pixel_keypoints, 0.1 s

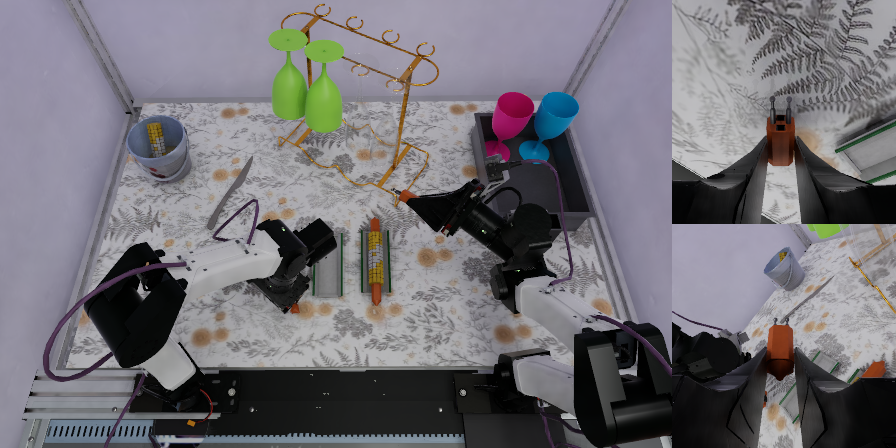R 148 -43 853, -75 -61 25, 46 -20 87, 20. L -98 160 964, -20 36 91, 63 -66 40, 20. Camera 945, -1 -50 -86

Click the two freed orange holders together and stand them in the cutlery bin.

R636526500580466511583463490 L458585463454596466446605475
